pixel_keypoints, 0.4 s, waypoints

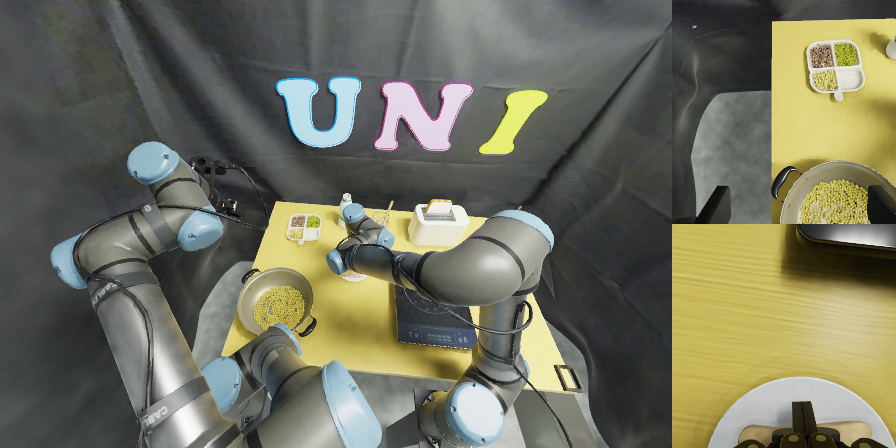R 120 160 1103, 22 64 73, 7 74 -67, 0. L -310 -24 746, 3 25 97, 99 9 -5, 88. Camera 962, 2 -67 -74

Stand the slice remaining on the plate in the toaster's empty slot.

R526522474524537497527563456
